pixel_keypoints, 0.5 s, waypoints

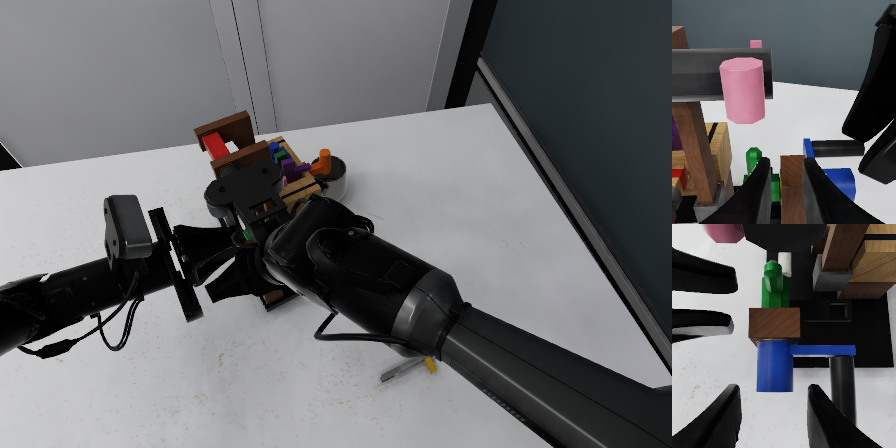R -79 45 507, -28 14 95, 85 -42 31, 32. L -137 22 525, 87 -31 39, 48 72 -51, 16. Camera 646, 0 -58 -81

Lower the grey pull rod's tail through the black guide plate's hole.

R524578513492639499518587508 L267670342371564371353539361
